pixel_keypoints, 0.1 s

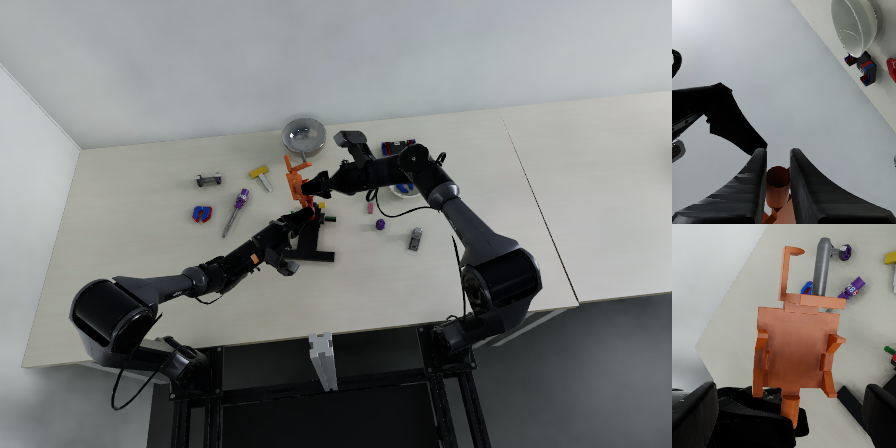R -36 -83 836, -83 12 55, 52 -20 83, 83. L -67 -22 866, 74 -57 36, -34 15 93, 13. Camera 998, -1 -47 -88

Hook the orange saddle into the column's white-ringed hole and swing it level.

R530423517468439498493437511 L428533500470488491471486505
